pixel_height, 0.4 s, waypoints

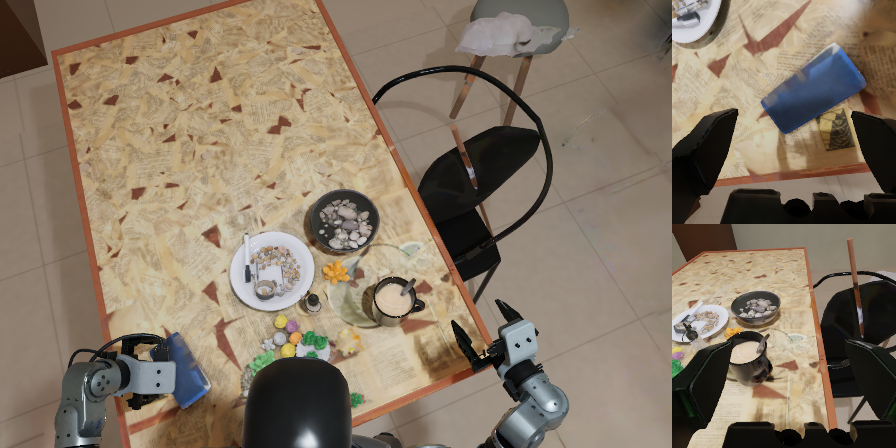R 238 864 249, -41 26 87, 91 6 41, 82. L -315 953 182, 31 90 30, -4 32 -95, 82. Camera 1080, 0 90 44, 100 0 0

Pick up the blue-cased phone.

L166365090494557539500
